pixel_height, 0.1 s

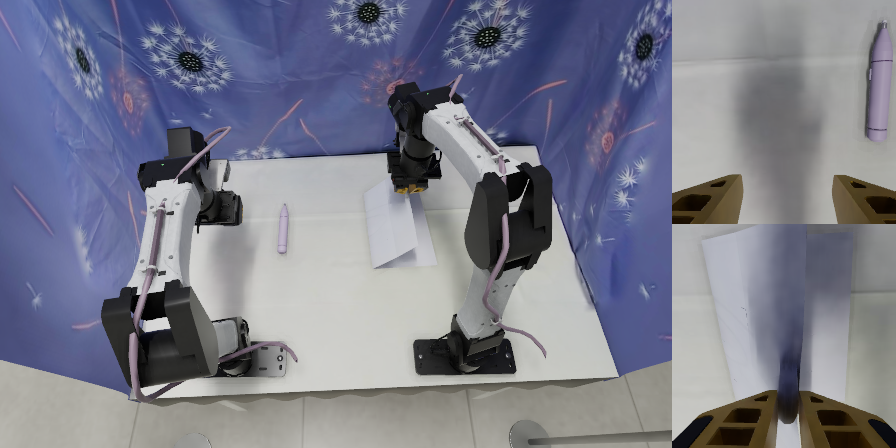R 152 732 497, -1 100 2, 100 1 2, 9. L -238 715 418, 0 96 29, 100 0 0, 44. Camera 870, 0 87 49, 100 0 0

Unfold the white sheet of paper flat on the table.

R407190130497501499498 L220216155500500500501
